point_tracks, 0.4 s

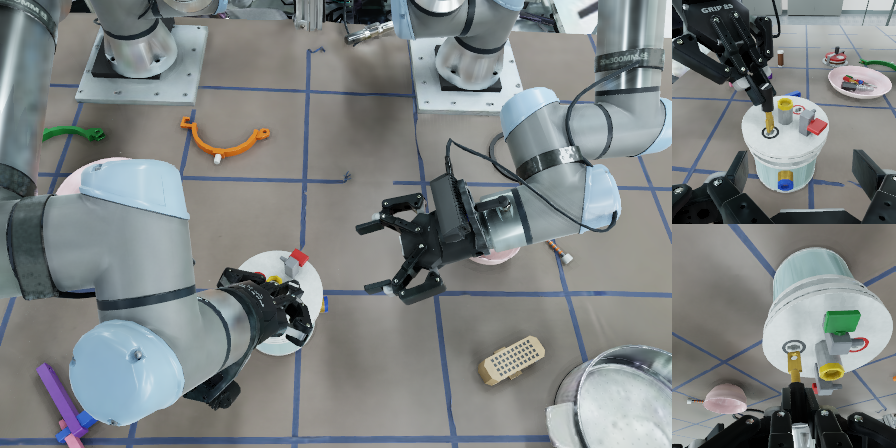R -62 93 647, 32 -5 95, -82 -53 24, 15. L 35 50 679, -91 28 29, -11 -87 48, 88. Camera 801, 5 -50 -86
0: (245.5, 314.4, 0.533)
1: (300.3, 301.2, 0.643)
2: (279.3, 286.4, 0.651)
10: (445.1, 236.7, 0.644)
11: (356.0, 226.5, 0.705)
12: (366.5, 296.1, 0.653)

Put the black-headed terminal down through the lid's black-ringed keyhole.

0: (246.0, 315.5, 0.540)
1: (295.5, 300.0, 0.651)
2: (283.8, 291.5, 0.656)
